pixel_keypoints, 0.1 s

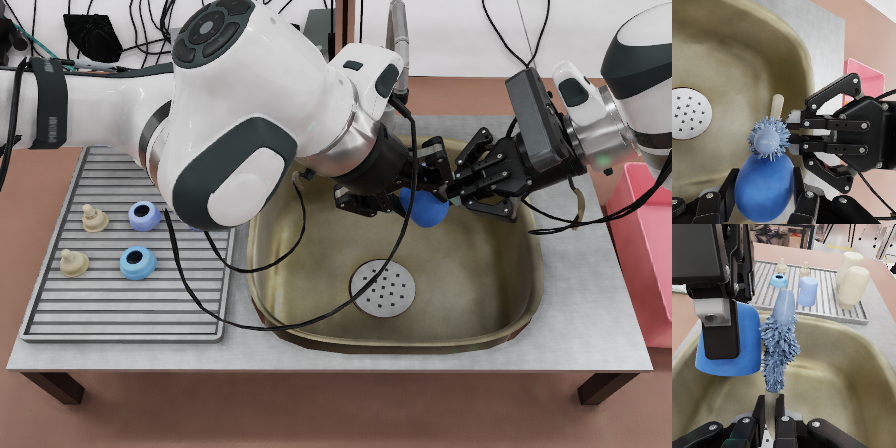R 140 -36 728, -80 35 49, -11 -88 45, 12. L 104 -27 672, 56 31 77, 82 -36 -45, 48. Camera 873, 0 -56 -83

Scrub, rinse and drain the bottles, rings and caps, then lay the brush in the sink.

R698421521614486523611466516 L536404498597457512576471485
